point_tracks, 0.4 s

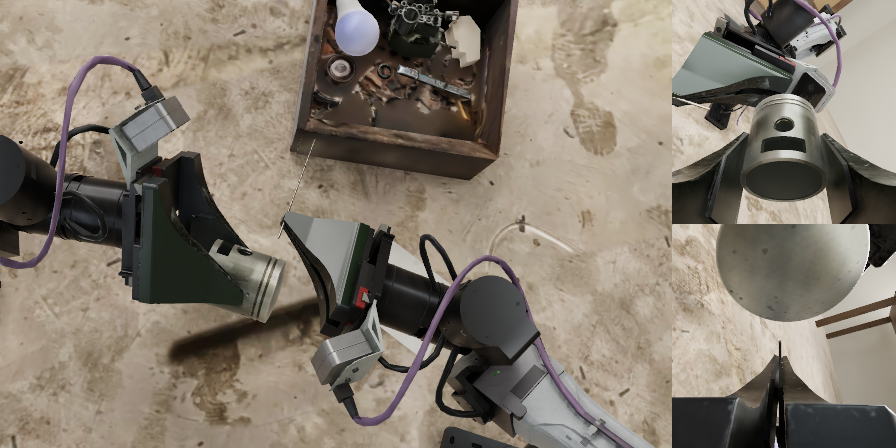R -41 4 615, -93 -36 -9, 30 -60 -74, 1. L -85 42 554, 99 16 -5, -10 34 -93, 57. Camera 866, 17 -22 -96
0: (408.0, 272.0, 0.625)
1: (291.1, 234.8, 0.623)
2: (296.6, 221.6, 0.607)
10: (105.1, 249.6, 0.560)
11: (226.9, 291.8, 0.518)
12: (248.7, 255.0, 0.590)

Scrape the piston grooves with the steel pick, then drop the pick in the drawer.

0: (417.6, 263.7, 0.617)
1: (301.2, 220.4, 0.618)
2: (304.4, 213.5, 0.599)
10: (104.0, 256.4, 0.563)
11: (237.5, 280.8, 0.556)
12: (239.8, 278.3, 0.591)
